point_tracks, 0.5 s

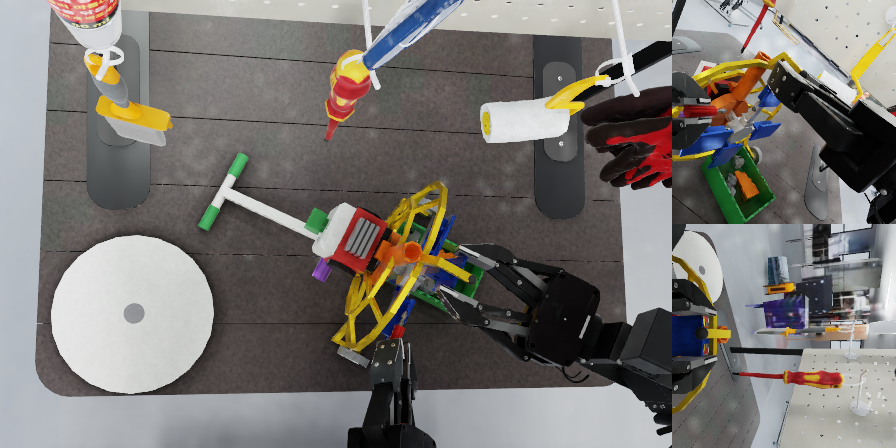R 117 48 655, -90 -44 5, 44 -88 19, 36. L 57 132 692, 5 -87 49, 51 45 73, 11. Camera 856, 19 -11 -98
0: (575.2, 330.9, 0.649)
1: (447.3, 301.0, 0.650)
2: (471.1, 248.6, 0.661)
10: (392.1, 481.8, 0.633)
11: (400.1, 360.5, 0.704)
12: (386.1, 351.0, 0.681)

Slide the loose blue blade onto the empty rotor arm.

0: (571.5, 329.6, 0.656)
1: (447.2, 295.8, 0.657)
2: (465.3, 254.6, 0.666)
10: (392.2, 481.7, 0.633)
11: (397.7, 358.7, 0.700)
12: (388.6, 352.6, 0.685)
